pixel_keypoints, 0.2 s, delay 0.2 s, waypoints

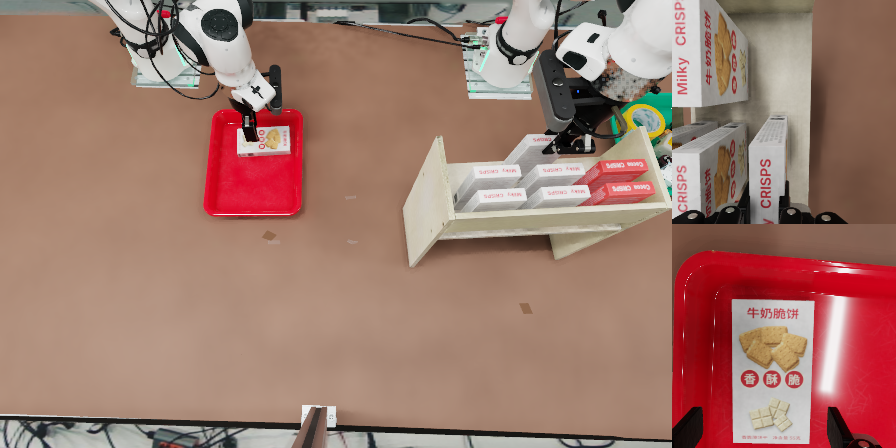R -219 -264 1092, 1 32 95, 8 94 -32, 89. L 386 -145 729, -5 35 94, -6 -94 35, 22. Camera 1045, 1 -32 -95

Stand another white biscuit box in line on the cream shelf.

R413324516421336515422391513 L754330501712379499717405501
